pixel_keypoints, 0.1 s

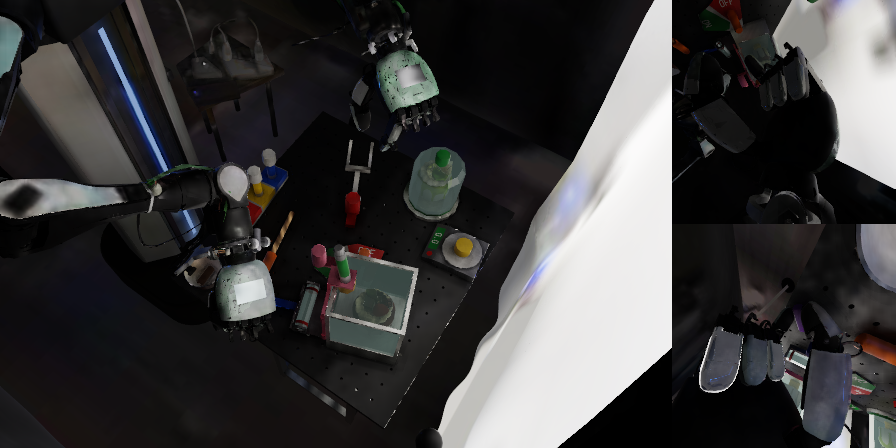R -162 157 937, 26 43 87, -24 -84 49, 11, tips 42 92 66, 44 54 71, 24 75 5, 38 75 -8, 53 71 -22. L 66 -153 923, -52 71 48, 58 71 -40, 35, tips 21 -104 76, 22 -42 77, 16 -73 12, 32 -74 0, 49 -73 -10. Camera 902, 0 -50 -87

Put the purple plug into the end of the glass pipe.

R377603501408642504407627498 L579281500549385499528351501t500501500
